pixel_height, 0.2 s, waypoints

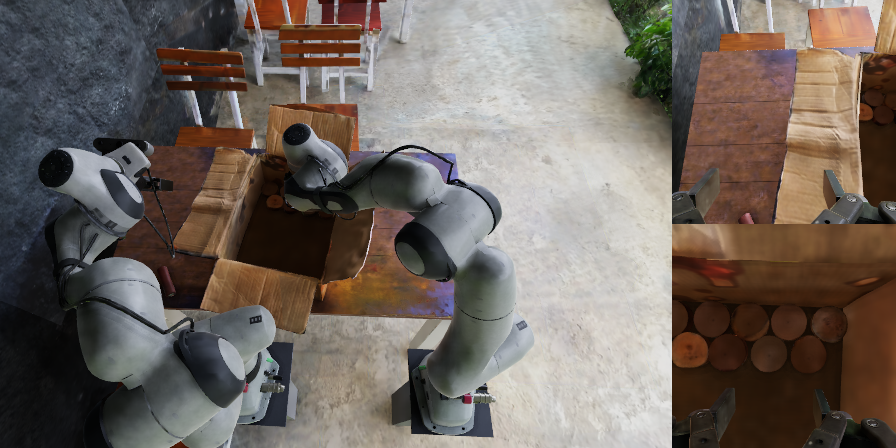R -83 1070 717, 5 98 17, 99 -2 -17, 68. L -480 852 589, 3 87 49, 100 0 -7, 87. Camera 1242, 0 87 49, 100 0 0

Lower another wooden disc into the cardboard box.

R322182241497494503506 L153186390500500500501
